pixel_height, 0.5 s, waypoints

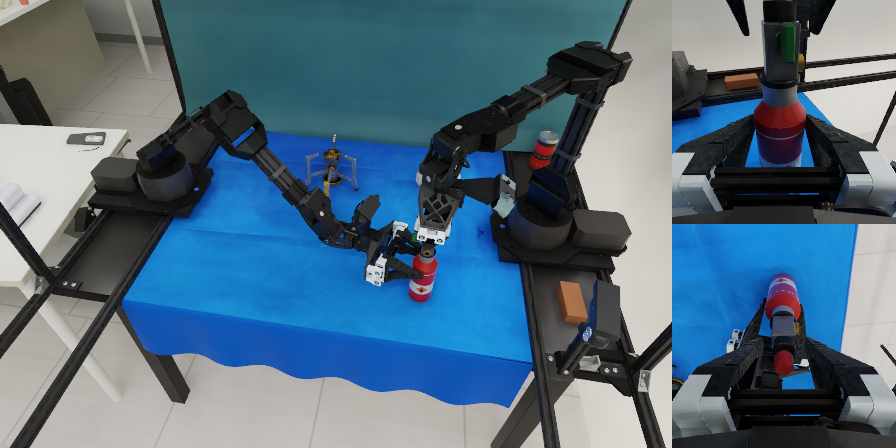R 177 604 583, 2 100 1, -29 2 -96, 44. L 172 694 588, 89 -2 -46, -46 1 -89, 49. Camera 792, -1 70 71, 100 1 0

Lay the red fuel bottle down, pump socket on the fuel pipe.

R438203271499501501501 L422265097500500500458
